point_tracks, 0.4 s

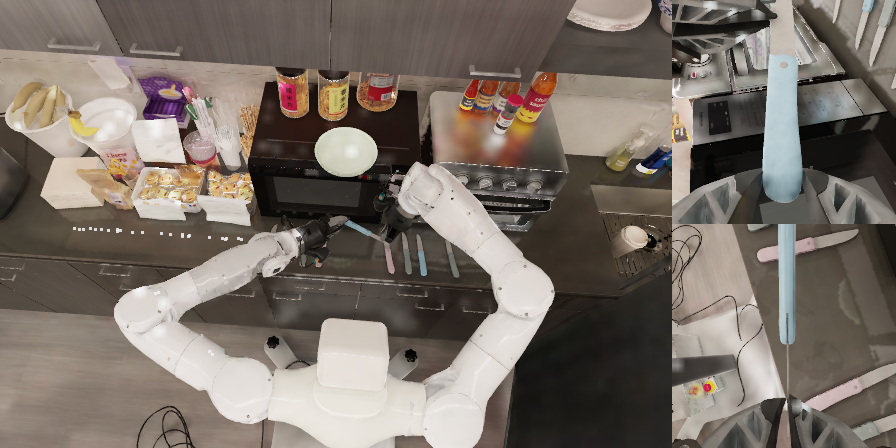R 136 36 1135, -30 50 81, 38 -72 58, 1. L 29 -6 1147, 81 -32 49, -29 51 81, 20. Camera 1216, 2 -50 -87
0: (401.0, 214.8, 1.038)
1: (381.8, 239.1, 1.129)
2: (384.1, 233.7, 1.142)
10: (311.5, 235.8, 1.088)
11: (343.8, 225.3, 1.163)
12: (348.0, 218.3, 1.131)

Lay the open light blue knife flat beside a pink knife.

0: (401.2, 214.7, 1.040)
1: (381.2, 241.2, 1.126)
2: (385.1, 231.6, 1.148)
10: (312.1, 235.9, 1.086)
11: (345.7, 223.8, 1.153)
12: (347.8, 220.3, 1.137)
